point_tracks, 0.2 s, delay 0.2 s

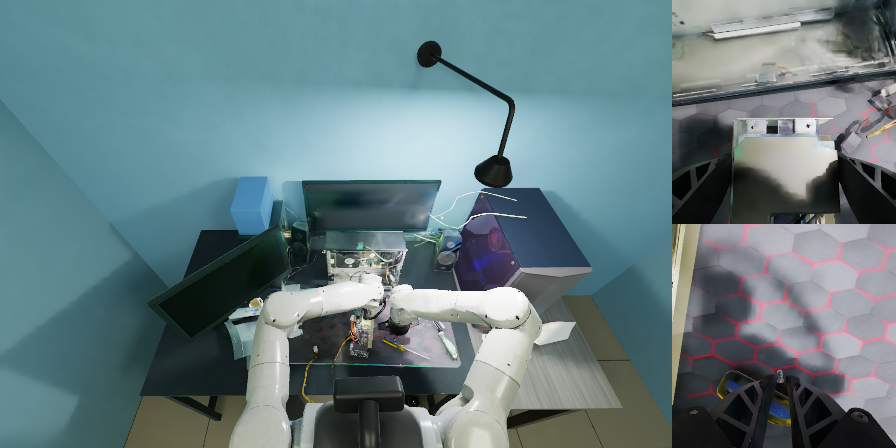R 224 423 1126, 2 66 75, 99 -10 7, 11. L 115 309 1199, 6 35 93, 99 11 -11, 68. Camera 1165, -1 -65 -76
0: (399.8, 322.5, 1.036)
1: (391.2, 336.2, 1.125)
2: (399.3, 335.2, 1.127)
10: (365.6, 297.0, 1.087)
11: (375.5, 302.3, 1.194)
12: (353.8, 299.2, 1.204)

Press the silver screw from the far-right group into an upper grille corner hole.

0: (399.9, 322.7, 1.044)
1: (391.5, 336.2, 1.133)
2: (399.2, 335.2, 1.135)
10: (365.6, 297.0, 1.087)
11: (370.5, 301.5, 1.196)
12: (358.9, 299.9, 1.201)
